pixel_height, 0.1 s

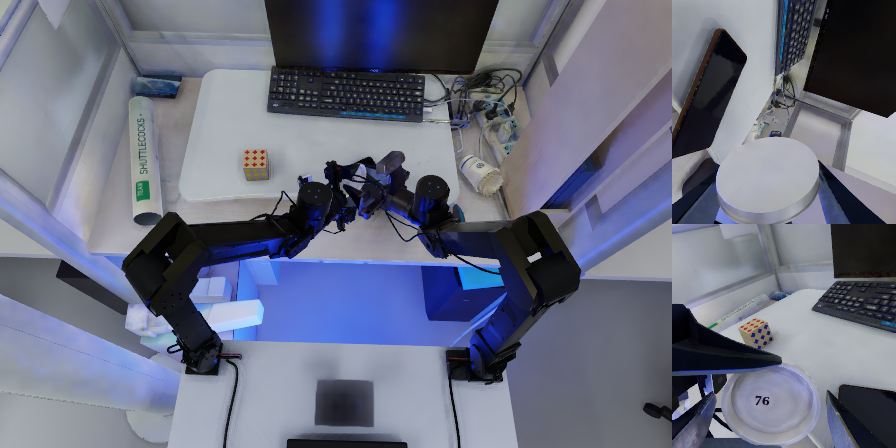R 61 761 504, -79 14 60, 61 25 75, 79. L 58 759 501, 58 27 77, -12 -90 41, 66. Camera 930, 1 89 46, 100 -1 0

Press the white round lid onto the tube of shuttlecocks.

R358179169500500500501 L357180171500500500484
